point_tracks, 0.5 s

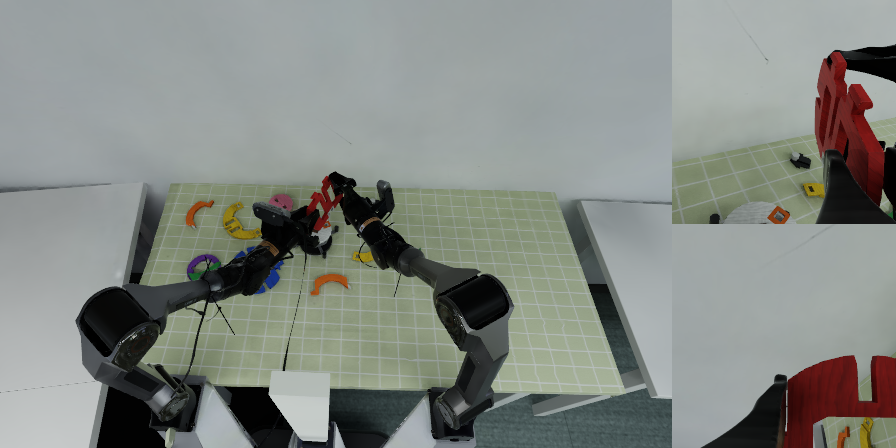R 9 -85 936, -47 -64 60, 24 57 79, 87. L -61 -25 880, 56 -60 58, 82 31 -48, 25. Camera 944, 2 -55 -83
0: (364.8, 220.4, 0.863)
1: (334.5, 174.9, 0.893)
2: (344.5, 202.7, 0.978)
10: (276.2, 245.6, 0.810)
11: (317.5, 216.0, 0.869)
12: (302.2, 210.3, 0.890)

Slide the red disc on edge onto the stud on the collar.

0: (364.8, 220.4, 0.863)
1: (336.5, 180.5, 0.909)
2: (342.8, 197.9, 0.962)
10: (276.2, 245.6, 0.810)
11: (313.1, 214.4, 0.875)
12: (306.3, 211.9, 0.884)
